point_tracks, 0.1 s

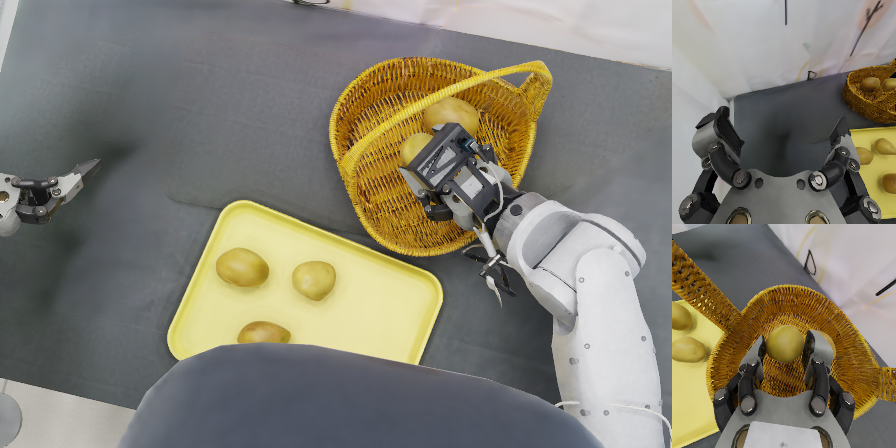R 101 -81 954, -61 -52 59, 68 -73 6, 53. L -299 -97 832, 44 -79 42, 89 45 -7, 121. Camera 1034, 0 -17 -99
0: (496.4, 207.5, 0.884)
1: (400.8, 177.6, 0.952)
2: (442.5, 132.8, 0.957)
10: (-29.4, 222.8, 0.781)
11: (103.7, 160.1, 0.827)
12: (-15.0, 99.5, 0.837)

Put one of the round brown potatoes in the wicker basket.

0: (480.2, 182.9, 0.903)
1: (399.8, 145.5, 0.976)
2: (417.1, 125.7, 0.977)
